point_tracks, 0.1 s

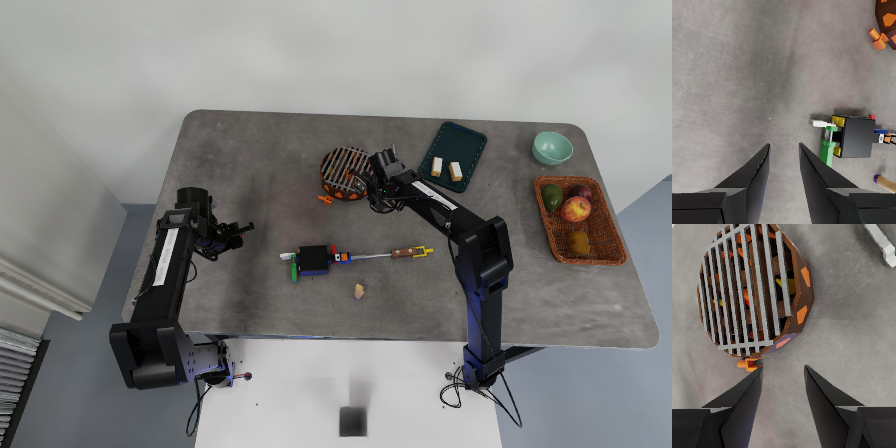R 80 -86 1063, -31 1 95, 75 61 24, 35. L -247 48 930, 24 17 96, 93 -31 -18, 22. Camera 979, 2 -49 -87
0: (382.1, 189.8, 0.949)
1: (357.0, 187.6, 1.057)
2: (371.2, 199.8, 1.070)
10: (208.9, 236.8, 0.816)
11: (243.8, 240.9, 0.927)
12: (228.9, 246.0, 0.934)

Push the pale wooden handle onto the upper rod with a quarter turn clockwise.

0: (389.8, 184.9, 0.959)
1: (366.0, 181.7, 1.068)
2: (381.5, 190.7, 1.082)
10: (208.8, 236.9, 0.816)
11: (244.0, 240.9, 0.926)
12: (228.6, 246.1, 0.934)
